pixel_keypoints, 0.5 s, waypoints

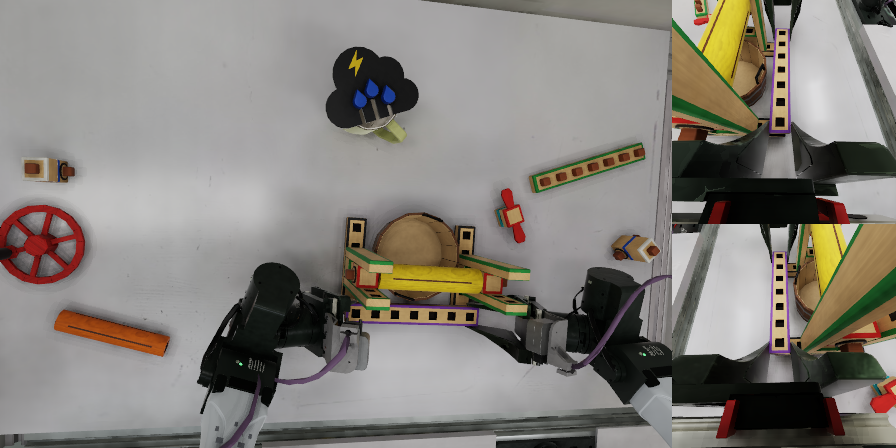R 229 154 711, -98 -7 20, 6 -100 -3, 31. L 24 141 677, 87 4 50, -6 100 3, 31. Camera 702, 16 5 -98

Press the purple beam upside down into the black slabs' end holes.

R717649497638654494639618494 L444637494514648494516610493
